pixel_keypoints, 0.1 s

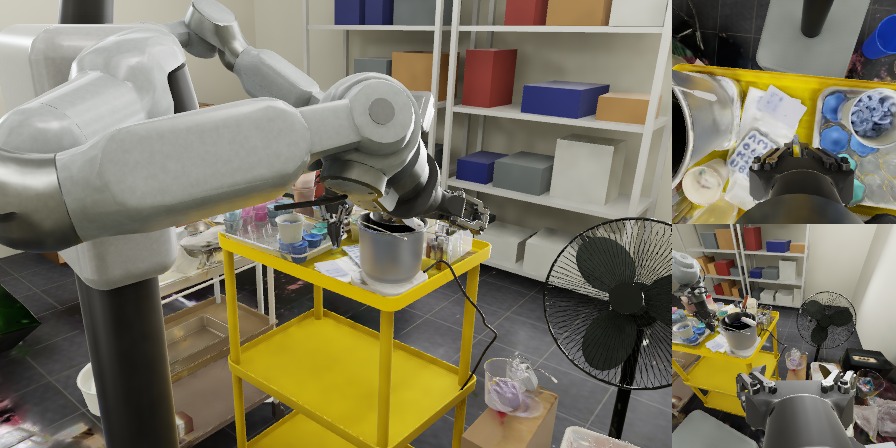R 147 5 755, 39 29 88, 89 13 -44, 89. L 0 47 1317, 2 94 34, -84 -17 52, 11. Camera 536, 0 -94 -34

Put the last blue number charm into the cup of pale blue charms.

L482417493482490490491492494
